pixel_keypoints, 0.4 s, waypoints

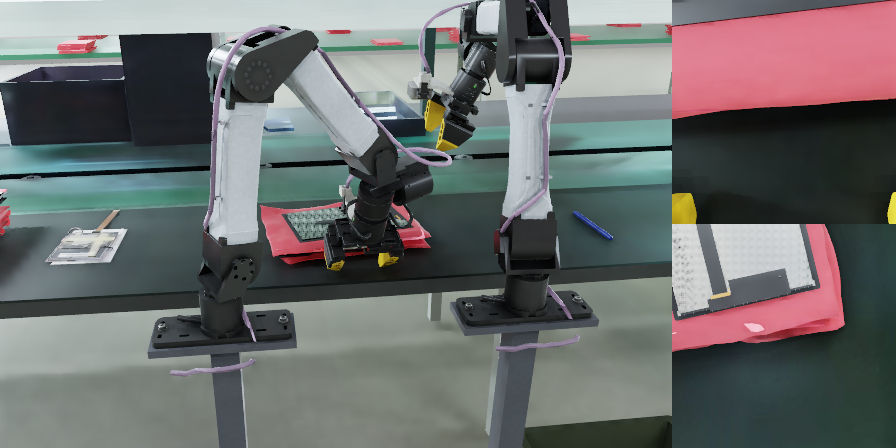R 198 -175 1233, -46 78 42, -10 -51 85, 94. L 43 69 1124, -11 66 74, 97 -7 22, 75. Camera 522, 0 -92 -40

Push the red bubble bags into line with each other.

R633288500607386498593350502 L536491503551549508498556506
